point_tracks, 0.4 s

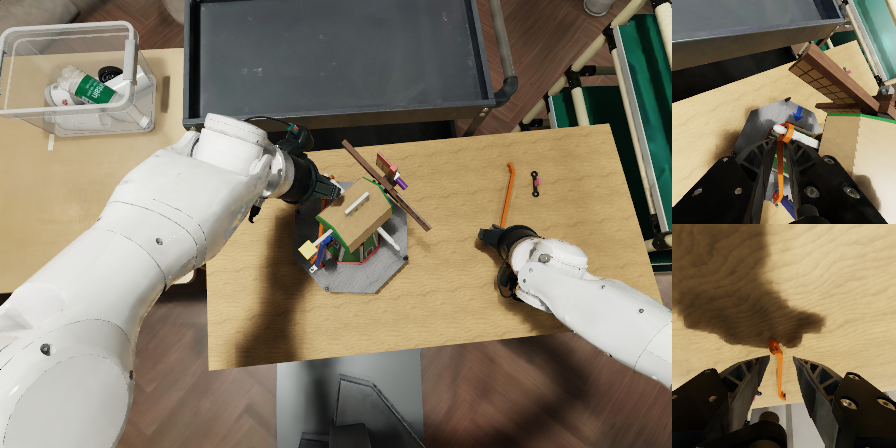R 368 13 847, 13 -25 96, -96 -29 6, 28. L -22 -62 706, 47 6 88, 83 30 -47, 7. Camera 861, 0 -24 -97
0: (523.1, 246.8, 0.732)
1: (515.9, 233.3, 0.845)
2: (494.1, 226.9, 0.848)
10: (285.5, 178.6, 0.600)
11: (330.2, 191.6, 0.700)
12: (318.1, 187.7, 0.712)

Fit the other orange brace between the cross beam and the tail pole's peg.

0: (519.8, 243.8, 0.753)
1: (513.4, 231.0, 0.867)
2: (492.4, 224.8, 0.870)
10: (285.6, 178.5, 0.600)
11: (328.7, 191.1, 0.701)
12: (319.6, 188.2, 0.710)
